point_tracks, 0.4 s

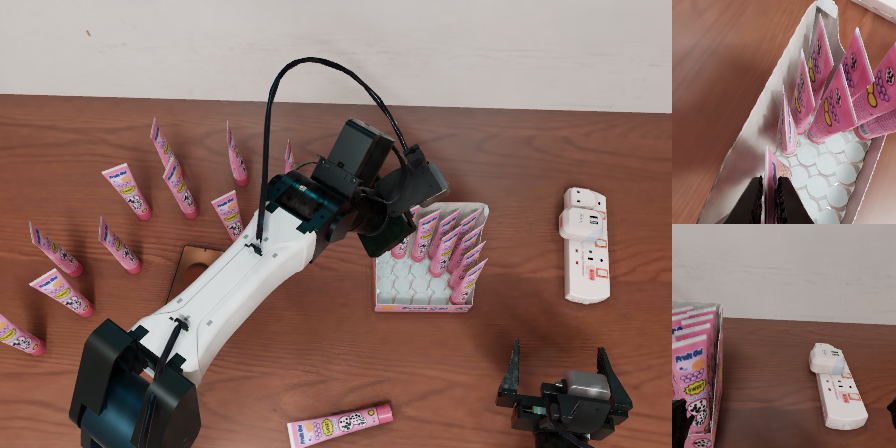R 272 161 680, 16 -86 49, 98 7 -20, 96. L 94 -12 780, 58 7 81, 42 83 -37, 6. Camera 878, 0 -44 -90
0: (561.4, 459.6, 0.621)
1: (508.5, 350.1, 0.692)
2: (608.2, 360.9, 0.669)
10: (355.9, 207.5, 0.683)
11: (407.3, 223.3, 0.775)
12: (398.8, 208.2, 0.785)

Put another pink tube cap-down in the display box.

10: (359.2, 207.4, 0.694)
11: (408.3, 221.6, 0.787)
12: (401.8, 210.0, 0.795)
